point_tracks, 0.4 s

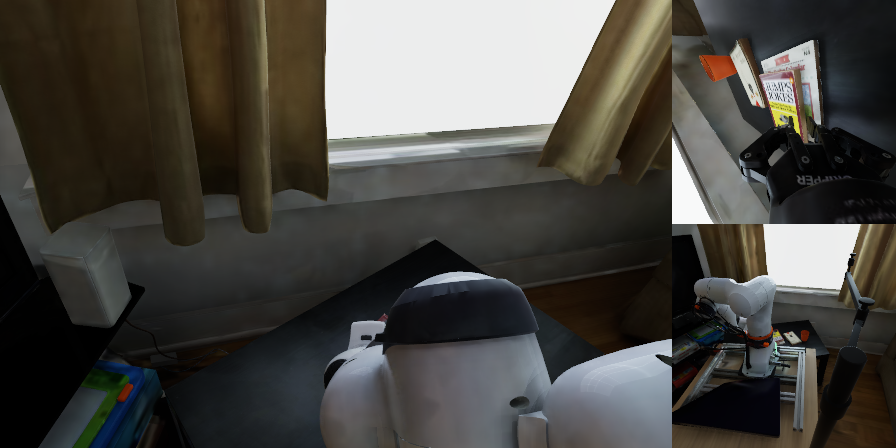R 122 305 960, 33 19 92, -66 75 8, 30. Camera 863, 6 -80 -60
0: (377.8, 365.7, 0.849)
1: (398.1, 351.7, 0.958)
2: (383.1, 367.8, 0.962)

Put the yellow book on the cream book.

0: (379.0, 368.4, 0.859)
1: (400.1, 354.2, 0.967)
2: (385.4, 370.2, 0.971)
